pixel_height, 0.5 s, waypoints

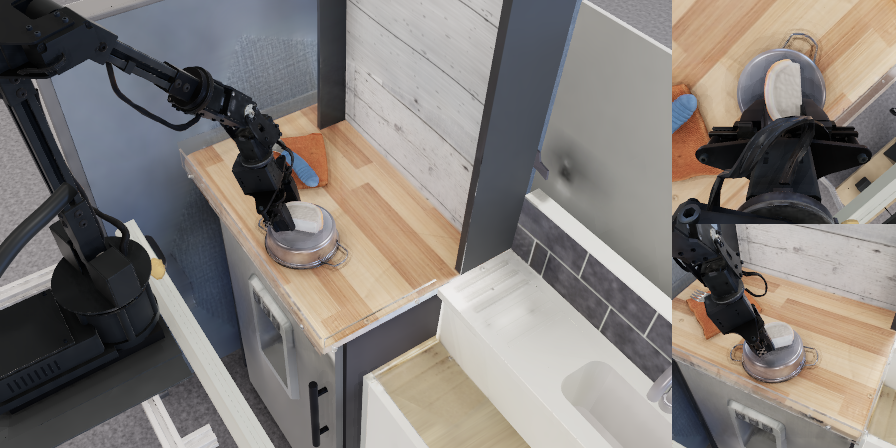R -65 648 619, 31 95 -6, -20 0 -98, 30. Camera 700, 0 73 68, 100 1 0

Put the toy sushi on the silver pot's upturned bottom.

R288214052500500500523
